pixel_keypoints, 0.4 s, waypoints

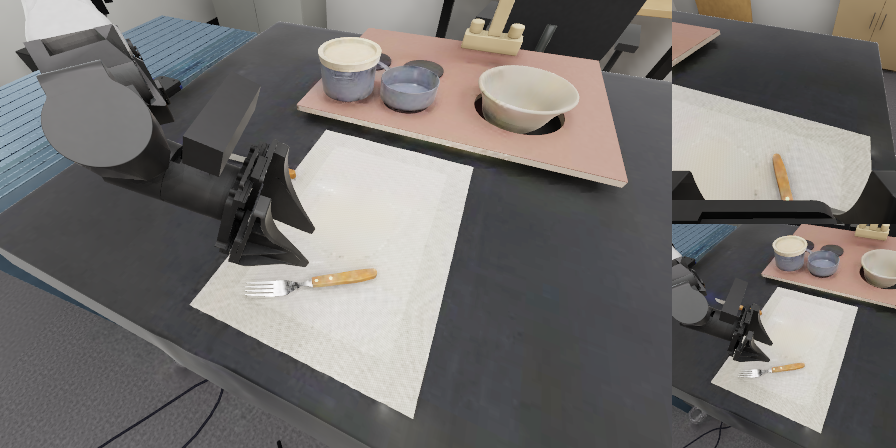R -42 24 339, 90 34 28, -11 78 -61, 46. Camera 373, -2 -59 -81

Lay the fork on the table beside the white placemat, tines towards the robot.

R367486534469502532461564552
